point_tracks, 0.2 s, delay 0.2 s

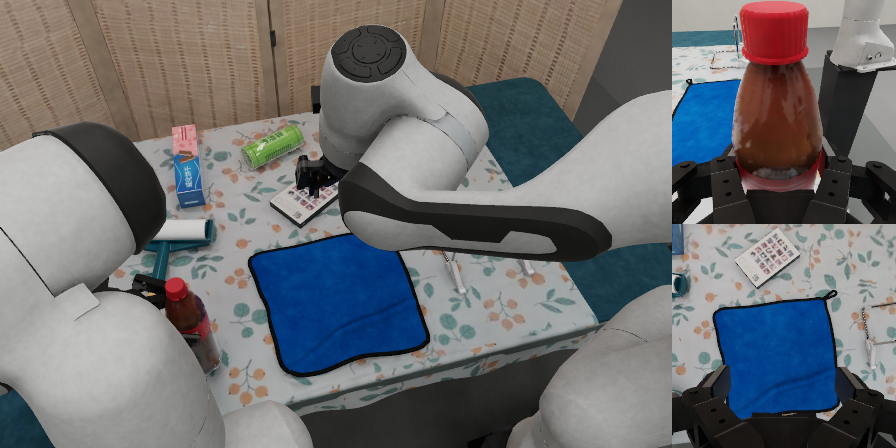R 16 -52 850, -4 33 94, 99 -10 8, 85. L -225 150 897, 90 17 41, 14 77 -62, 52. Camera 954, 0 -62 -78
0: (352.8, 151.7, 0.737)
1: (311.2, 191.5, 0.846)
2: (382.2, 184.8, 0.854)
10: (107.5, 313.1, 0.847)
11: (189.4, 342.3, 0.874)
12: (190.3, 301.5, 0.919)

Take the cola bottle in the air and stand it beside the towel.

0: (352.2, 151.3, 0.737)
1: (310.7, 191.1, 0.846)
2: (381.8, 184.4, 0.854)
10: (110.7, 319.4, 0.860)
11: (191.5, 336.5, 0.899)
12: (191.9, 318.4, 0.919)
